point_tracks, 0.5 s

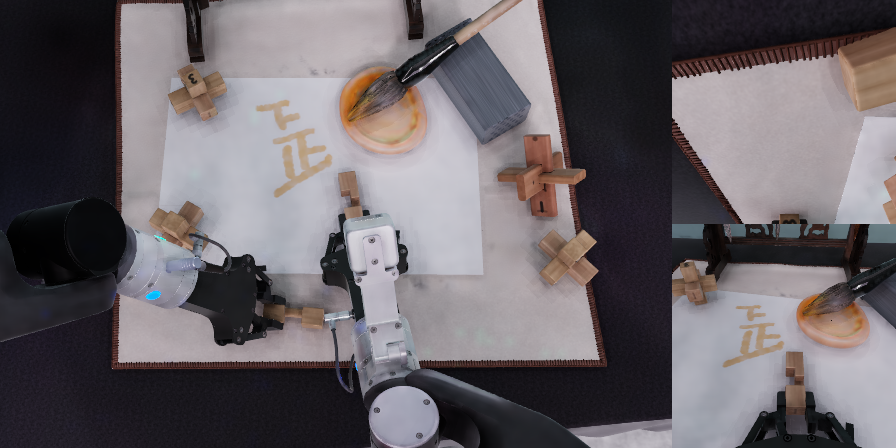R 21 3 884, -15 -72 68, 99 -16 4, 17. L -68 91 853, 57 30 77, 8 -95 31, 17. Camera 860, -2 -31 -95
0: (376.3, 316.1, 0.803)
1: (338.7, 229.4, 0.884)
2: (373.1, 223.7, 0.885)
10: (187.6, 282.8, 0.761)
11: (271.6, 294.4, 0.859)
12: (267.7, 330.0, 0.847)

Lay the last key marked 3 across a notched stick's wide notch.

0: (397.4, 305.4, 0.753)
1: (346.9, 218.9, 0.832)
2: (365.7, 212.6, 0.834)
10: (178.5, 267.3, 0.720)
11: (267.4, 295.4, 0.813)
12: (268.0, 314.4, 0.804)
